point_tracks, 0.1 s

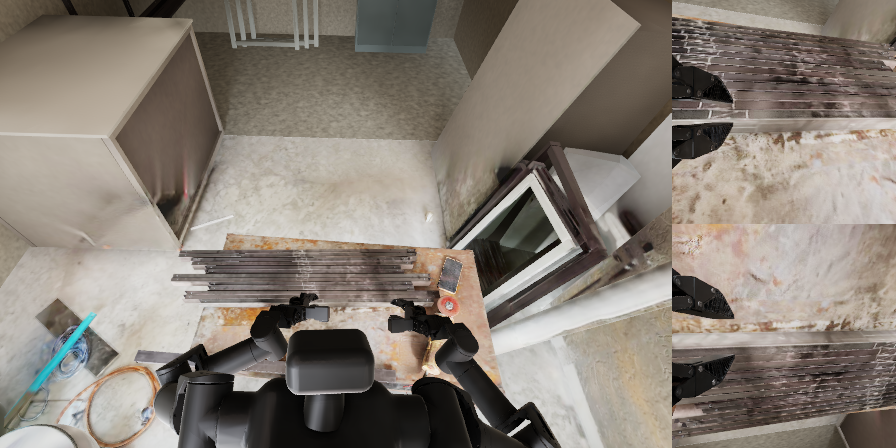R 218 314 1219, -36 4 93, 1 -100 5, 43. L -81 296 1239, 33 6 94, 0 100 -6, 24. Camera 1231, 2 -62 -79
0: (412.9, 315.2, 1.107)
1: (394.3, 316.6, 1.217)
2: (394.4, 299.7, 1.220)
10: (300.8, 307.9, 1.126)
11: (314.5, 307.9, 1.238)
12: (314.6, 296.2, 1.241)

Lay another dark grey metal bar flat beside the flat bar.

0: (413.7, 313.9, 1.109)
1: (395.0, 315.8, 1.220)
2: (395.0, 298.5, 1.223)
10: (302.1, 306.5, 1.129)
11: (315.6, 306.6, 1.241)
12: (315.6, 295.0, 1.243)
